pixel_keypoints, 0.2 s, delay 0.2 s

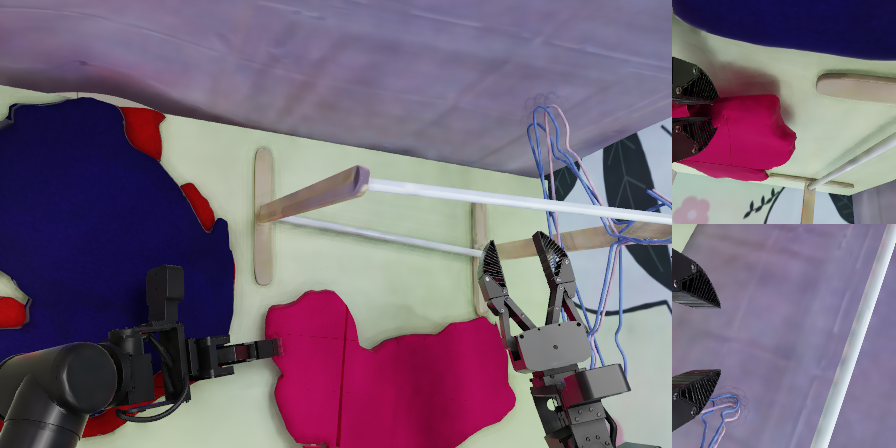R 227 26 720, -20 -93 31, 98 -20 4, 55. L -99 191 874, 63 6 77, 76 -26 -60, 10. Camera 923, 34 -20 -92

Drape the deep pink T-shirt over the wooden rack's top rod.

R707670500647541500708521500 L369706424445683428436687423
